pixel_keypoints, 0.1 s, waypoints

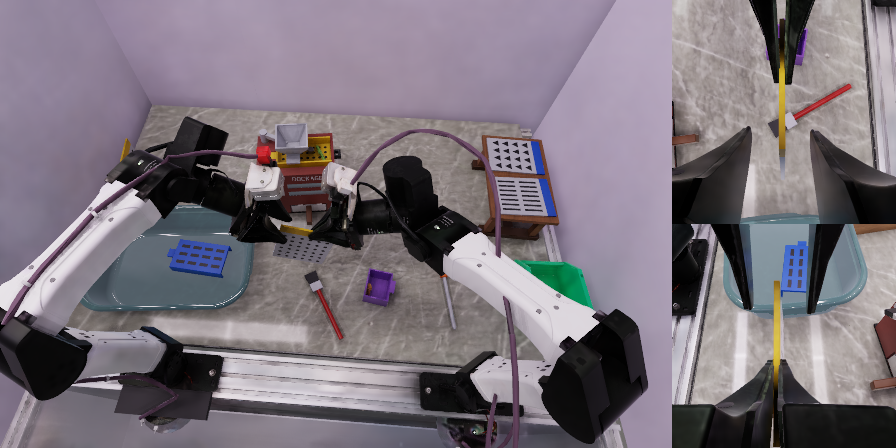R -38 15 685, -96 7 26, 7 -86 50, 4. L -94 5 678, 87 31 39, -8 85 -51, 39. Camera 849, 1 -50 -87

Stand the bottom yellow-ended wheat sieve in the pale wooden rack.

R545506499478518502480505498 L381471499447511515448497485
